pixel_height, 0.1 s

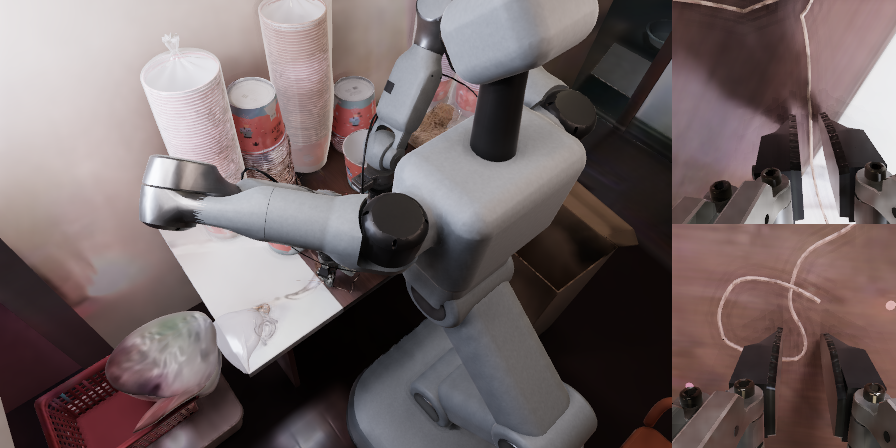R 107 1076 801, 0 100 0, -66 0 75, 22. L -25 1076 615, -1 100 0, -35 0 -94, 11. Camera 1088, -1 80 60, 100 1 0

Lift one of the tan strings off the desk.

R375227009500500500499 L330283009500500500501
